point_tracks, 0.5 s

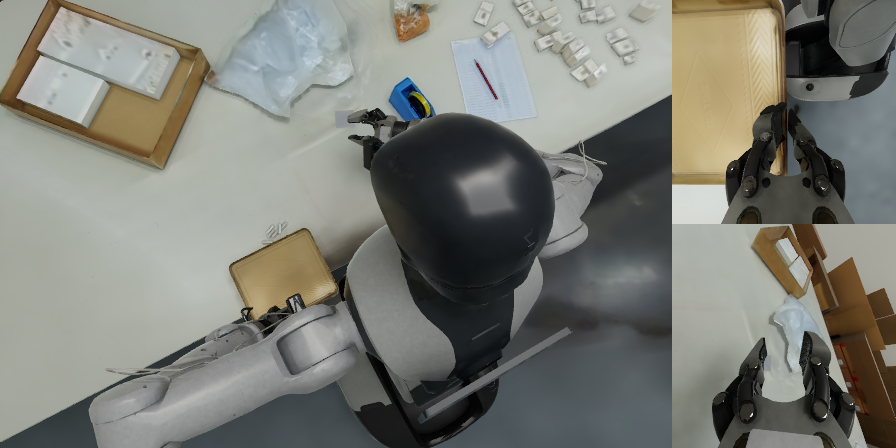R 38 -241 1035, -92 -19 35, -4 -82 -57, 47. L -113 249 1112, 48 -11 87, 45 88 -13, 2. Camera 1200, 0 -18 -98
0: (398.1, 133.0, 0.993)
1: (351.7, 139.9, 1.054)
2: (351.1, 114.2, 1.015)
10: (265.5, 332.4, 1.007)
11: (295.4, 320.9, 1.110)
12: (291.8, 313.5, 1.113)

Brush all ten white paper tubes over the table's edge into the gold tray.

0: (360.4, 158.4, 1.047)
1: (319.2, 169.7, 1.107)
2: (312.1, 154.5, 1.059)
10: (290.4, 388.9, 0.989)
11: (318.3, 372.2, 1.092)
12: (314.9, 365.1, 1.095)
